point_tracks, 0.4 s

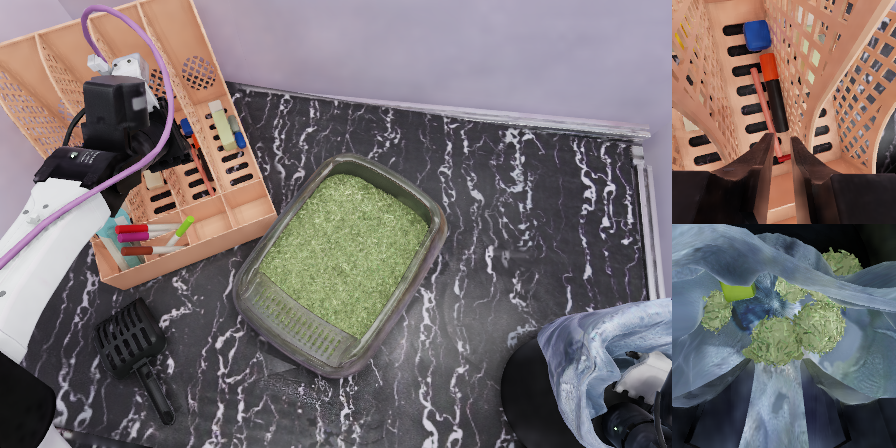R 370 289 640, 14 0 99, 93 34 -13, 41. L -262 -133 722, -1 -44 90, 96 -25 -11, 12. Camera 775, 0 -33 -94
0: (627.9, 462.9, 0.521)
1: (564.3, 410.4, 0.644)
2: (605.6, 427.0, 0.636)
10: (153.7, 168.1, 0.614)
11: (189.0, 142.1, 0.720)
12: (171.1, 147.4, 0.723)

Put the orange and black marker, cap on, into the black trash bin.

0: (628.3, 463.5, 0.519)
1: (563.7, 410.6, 0.641)
2: (605.1, 427.1, 0.634)
